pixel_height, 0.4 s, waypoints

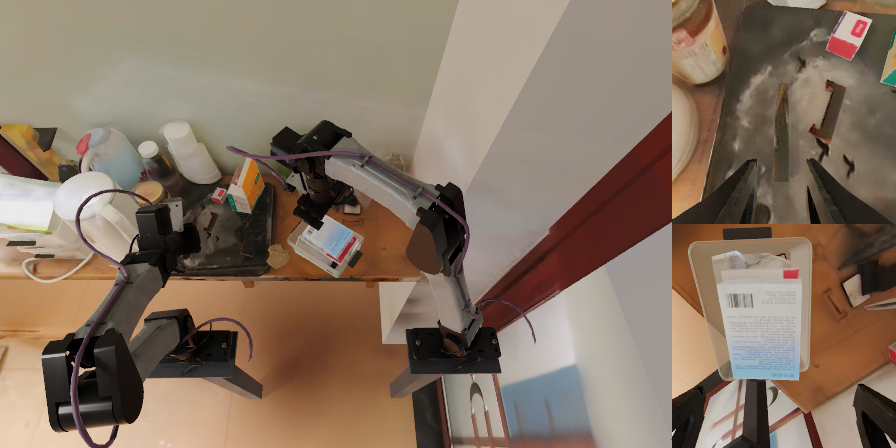R -16 718 449, 6 99 13, 58 -14 81, 83. L -371 817 443, -11 72 69, 99 0 15, 25. Camera 922, 1 87 50, 100 -1 0

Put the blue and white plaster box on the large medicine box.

R326210204500500500501 L182236120490501499501
